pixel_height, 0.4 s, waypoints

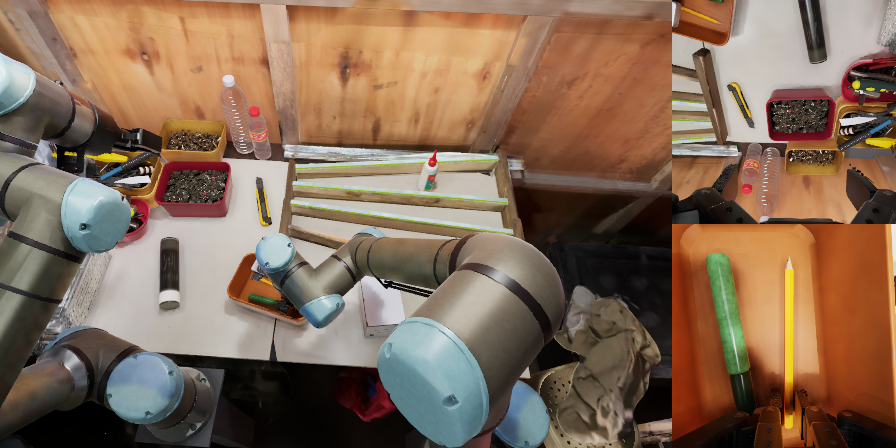R -90 987 401, 6 99 13, 42 -15 90, 15. L -370 573 518, 5 88 48, -100 2 7, 88. Camera 1007, 1 85 53, 100 -1 0

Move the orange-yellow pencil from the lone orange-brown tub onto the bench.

R298295019499500500485
